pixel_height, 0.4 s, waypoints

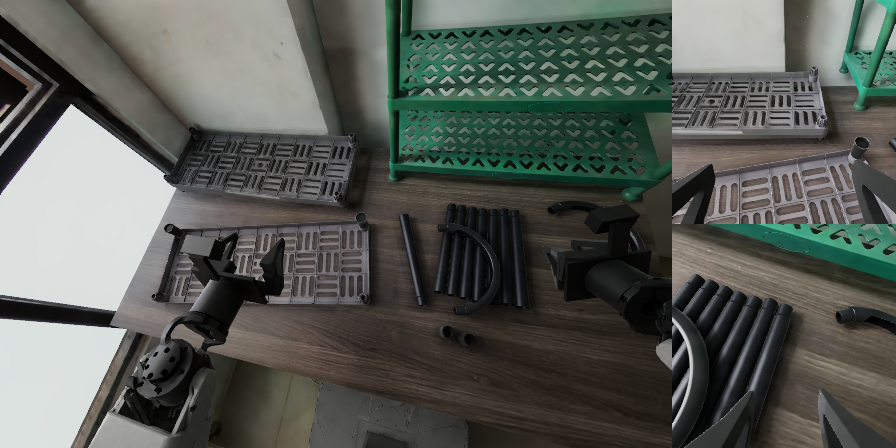R 294 512 153, -6 70 71, 99 -3 12, 41. L -219 397 162, 19 36 91, 98 1 -21, 89. Camera 623, -18 89 41, 98 20 0

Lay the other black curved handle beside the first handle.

R517272115500509503501
